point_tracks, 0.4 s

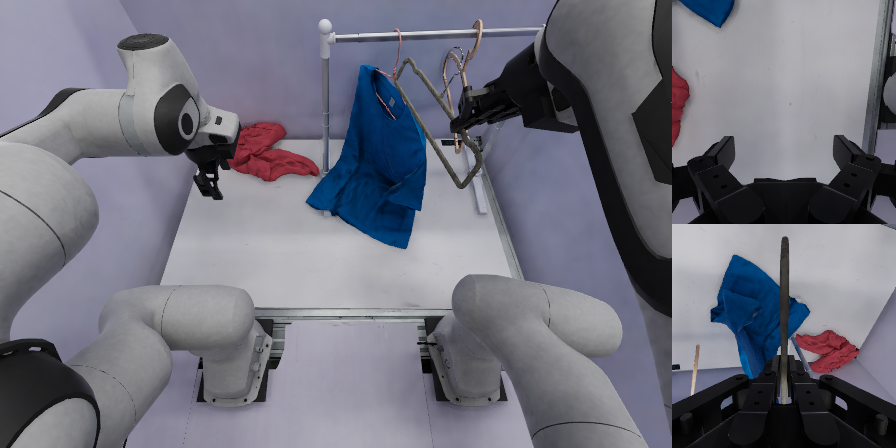R 219 -174 491, -34 16 93, -94 3 -35, 6. L -279 -103 696, 0 49 87, -1 87 -49, 85. Camera 865, -2 -49 -87
0: (530.1, 79.8, 0.380)
1: (468.4, 124.1, 0.496)
2: (456.5, 122.6, 0.487)
10: (202.2, 146.1, 0.591)
11: (217.7, 199.6, 0.670)
12: (226.6, 165.4, 0.722)

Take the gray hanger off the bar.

0: (494.3, 89.1, 0.415)
1: (431.0, 129.7, 0.517)
2: (424.0, 128.3, 0.506)
10: (206.8, 142.1, 0.573)
11: (223.1, 194.4, 0.660)
12: (233.1, 160.4, 0.703)
